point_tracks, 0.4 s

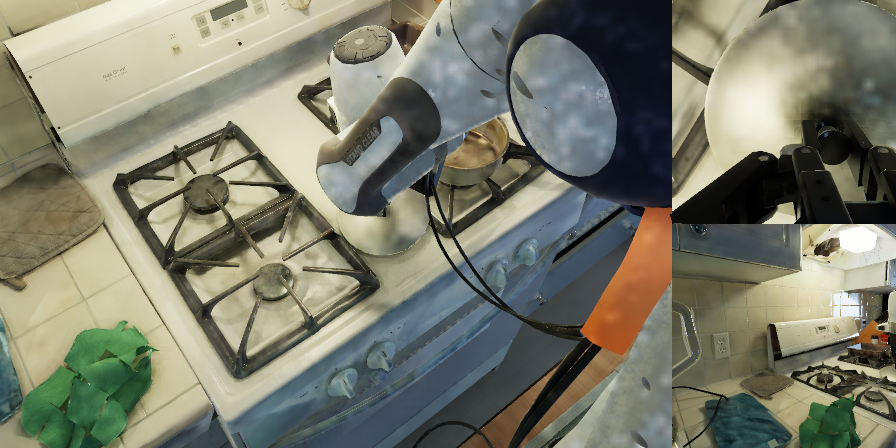R 76 -31 933, 14 50 85, -31 84 -44, 22. Camera 784, -1 -58 -81
0: (376.4, 161.2, 0.830)
1: (385.6, 194.4, 0.942)
2: (378.7, 215.5, 0.924)

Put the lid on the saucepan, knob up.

0: (388.5, 118.8, 0.775)
1: (388.3, 169.4, 0.879)
2: (384.7, 179.4, 0.869)
